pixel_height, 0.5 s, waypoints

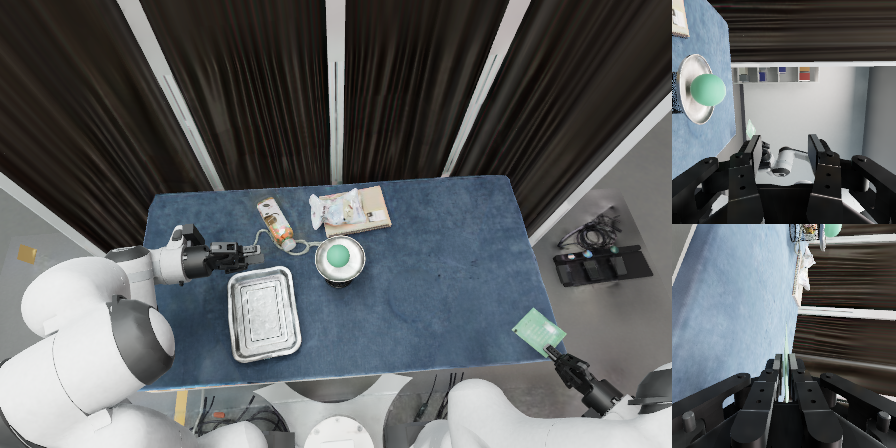R 510 1049 178, -54 27 79, -18 -96 21, 5. L -200 895 374, 99 -1 12, -1 -100 0, 42. Camera 1171, -1 89 45, 100 1 0

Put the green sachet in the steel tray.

R553351133499500503495 L255255279500499501501
